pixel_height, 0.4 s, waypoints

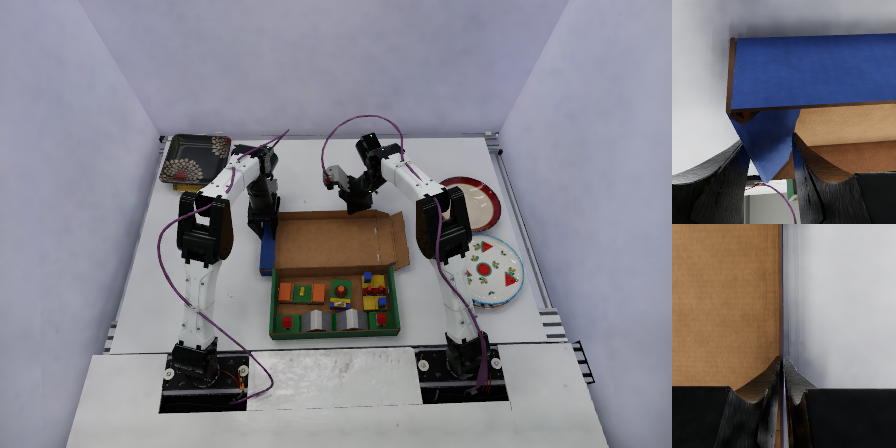R 44 911 592, -61 79 -8, -4 7 100, 2. L -190 920 516, 7 98 -20, 100 -6 6, 32. Camera 953, 0 86 51, 100 -1 0

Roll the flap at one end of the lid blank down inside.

R349211040501499500498 L264237027496500505468
